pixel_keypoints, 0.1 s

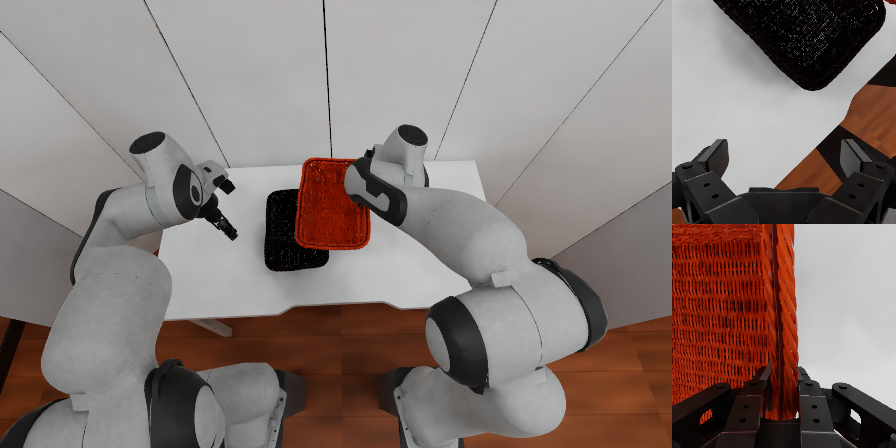R 85 -61 1016, -25 40 88, 97 13 21, 10. L -302 9 905, 15 49 86, 73 53 -43, 85. Camera 1117, -2 -44 -90

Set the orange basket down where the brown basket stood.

R506439508493471508500472505 L360446529400488531370476521
